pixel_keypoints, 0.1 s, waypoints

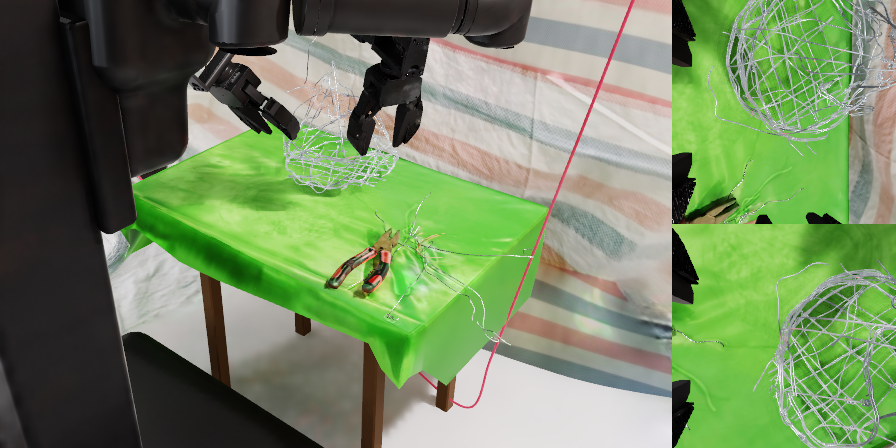R 77 -134 1351, -12 72 68, 87 -25 42, 59. L -97 -160 1363, 55 55 63, 64 21 -74, 65. Camera 755, 0 -84 -54

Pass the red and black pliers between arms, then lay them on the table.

R554317490522408492565397490 L393312501450384494426369501
